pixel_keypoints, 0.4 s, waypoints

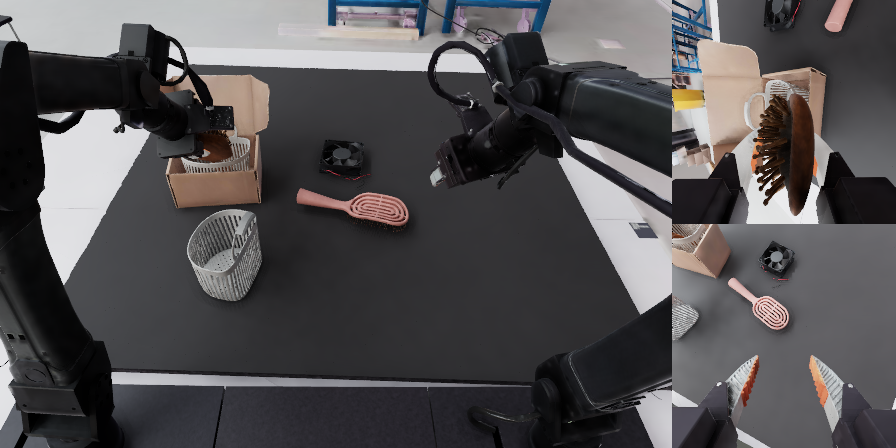R 182 -77 687, -25 24 94, 91 -27 31, 57. L -237 -151 791, 20 8 98, 8 99 -10, 42. Camera 627, 2 -71 -70

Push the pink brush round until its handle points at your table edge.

R663377503611427515622422490 L323337483364416482361325489
